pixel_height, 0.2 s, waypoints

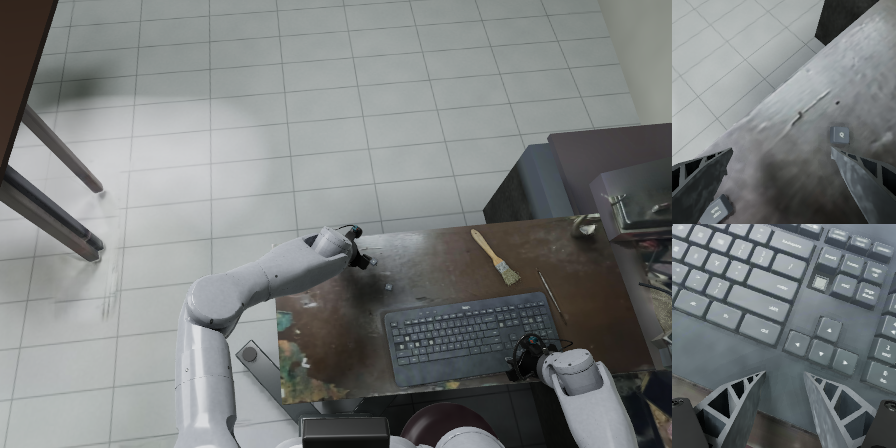R 476 1224 167, -17 94 30, 88 0 47, 29. L 61 1209 450, 26 90 36, 81 0 -59, 78. Camera 1251, 1 91 40, 100 -1 0

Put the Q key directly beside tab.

R513357027500499500501 L374258047499504501500
